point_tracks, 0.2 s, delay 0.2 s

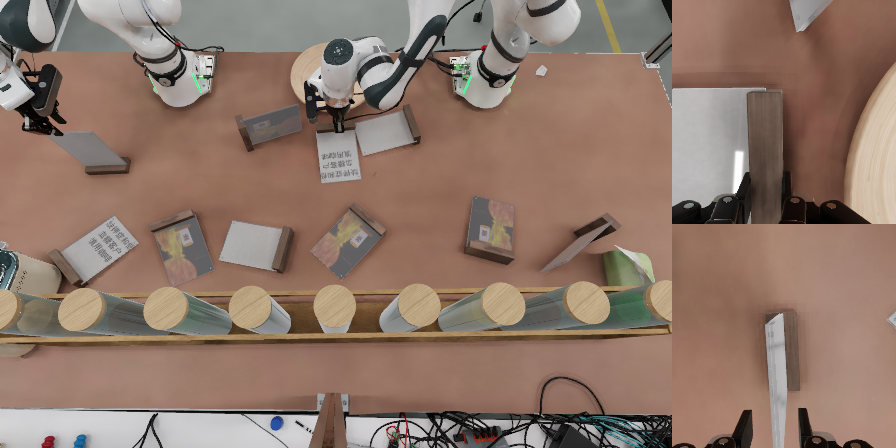R -742 -260 973, -3 33 94, 2 94 -33, 36. L 5 -321 1185, -1 22 98, -10 -97 22, 24. Camera 1046, 0 -35 -94
0: (23.6, 97.0, 0.860)
1: (61.0, 117.9, 0.983)
2: (56.1, 135.7, 0.964)
10: (338.0, 105.6, 1.068)
11: (336.7, 119.3, 1.190)
12: (338.1, 131.6, 1.180)

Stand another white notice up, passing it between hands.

0: (23.2, 93.7, 0.854)
1: (62.4, 115.8, 0.976)
2: (57.2, 133.6, 0.957)
10: (337.1, 106.4, 1.072)
11: (336.2, 123.2, 1.191)
12: (336.9, 128.8, 1.187)
